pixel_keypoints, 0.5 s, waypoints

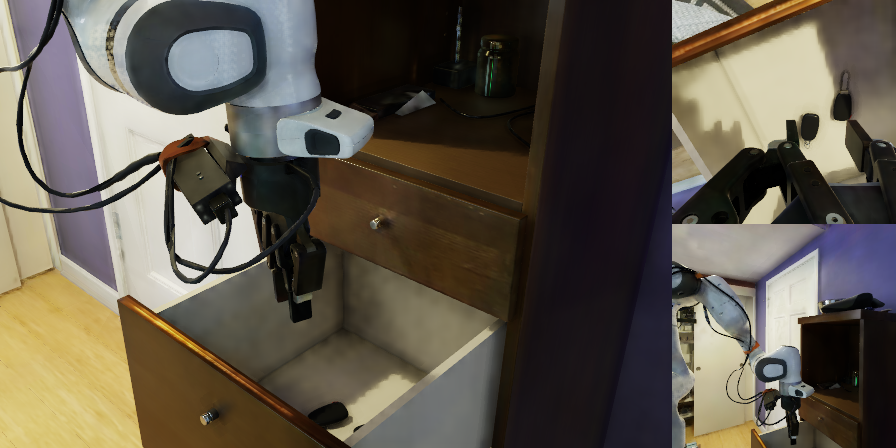R -44 78 716, 6 90 43, -43 -37 82, 38. Camera 512, 0 -90 -45

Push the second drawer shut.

R383479424397670428377632422
